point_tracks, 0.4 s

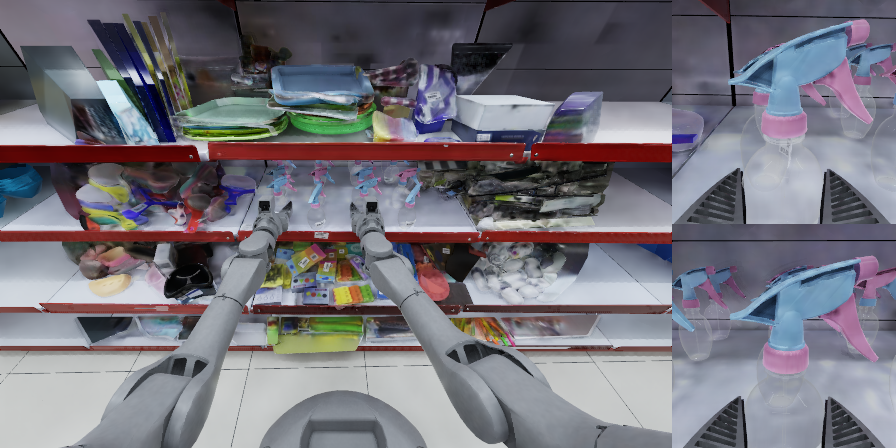R 99 -69 915, -2 -45 89, 100 0 2, 65. L -207 -71 917, -1 -45 89, 100 -1 1, 65. Camera 611, 0 -75 -66
0: (366.7, 219.5, 0.808)
1: (351.2, 205.6, 0.914)
2: (374.0, 205.5, 0.916)
10: (273.5, 218.7, 0.809)
11: (291.8, 204.7, 0.917)
12: (268.9, 205.0, 0.916)

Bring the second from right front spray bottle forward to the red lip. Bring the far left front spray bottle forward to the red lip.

0: (367.5, 221.6, 0.790)
1: (352.8, 207.3, 0.897)
2: (373.6, 207.2, 0.898)
10: (271.8, 220.7, 0.792)
11: (289.3, 206.5, 0.900)
12: (268.5, 206.7, 0.899)
